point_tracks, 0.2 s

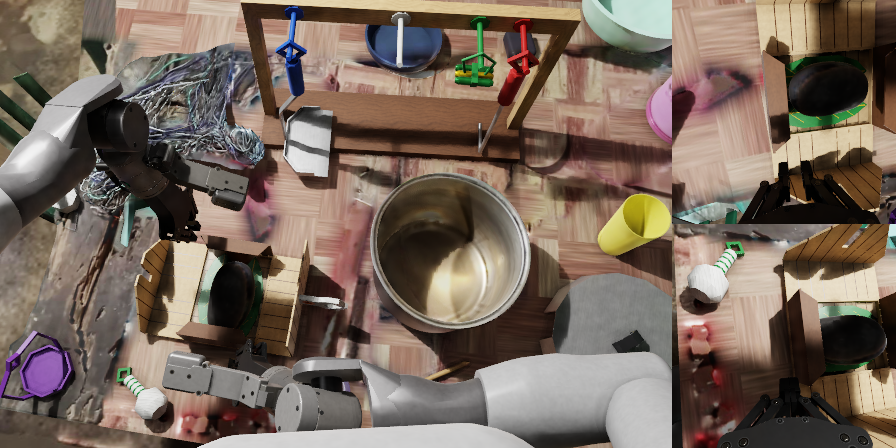R -147 203 846, -50 -1 86, 20 -97 11, 0. L -221 12 904, 19 50 84, -15 87 -48, 12. Camera 967, 0 -35 -94
0: (268.0, 384.7, 0.743)
1: (232.9, 371.5, 0.845)
2: (235.9, 357.7, 0.847)
10: (157.6, 189.0, 0.803)
11: (189.7, 241.0, 0.897)
12: (195.2, 222.8, 0.912)

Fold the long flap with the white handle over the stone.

0: (307.1, 392.6, 0.747)
1: (265.9, 384.7, 0.847)
2: (269.5, 370.5, 0.852)
10: (125.6, 184.1, 0.809)
11: (170.8, 228.0, 0.907)
12: (173.4, 216.5, 0.916)
